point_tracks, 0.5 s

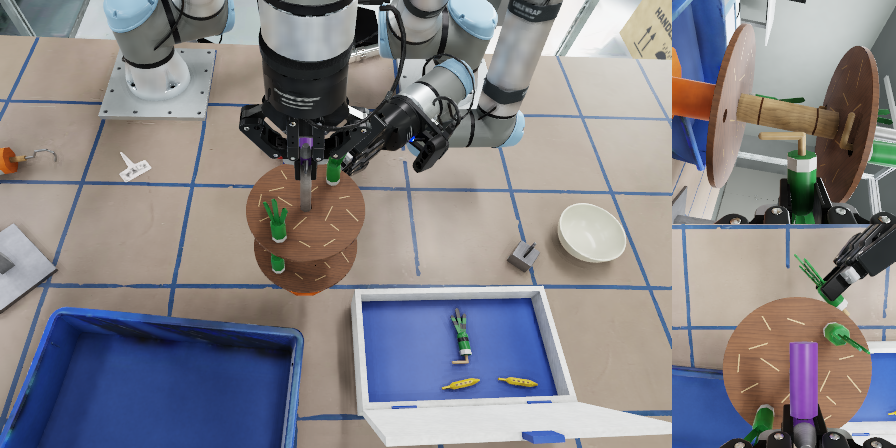R -35 -66 504, -6 50 86, 100 1 6, 15. L -2 -81 672, -70 60 -39, 18 -38 -91, 18. Camera 813, 6 -50 -86
0: (306.0, 86.7, 0.400)
1: (290.7, 166.8, 0.503)
2: (320.9, 167.4, 0.505)
10: (385.4, 131.3, 0.719)
11: (336.7, 165.3, 0.655)
12: (332.3, 177.4, 0.689)

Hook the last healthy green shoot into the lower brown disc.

0: (306.0, 86.9, 0.401)
1: (297.1, 167.1, 0.503)
2: (314.5, 167.4, 0.505)
10: (371.4, 149.1, 0.725)
11: (321.9, 186.5, 0.665)
12: (319.7, 192.6, 0.683)
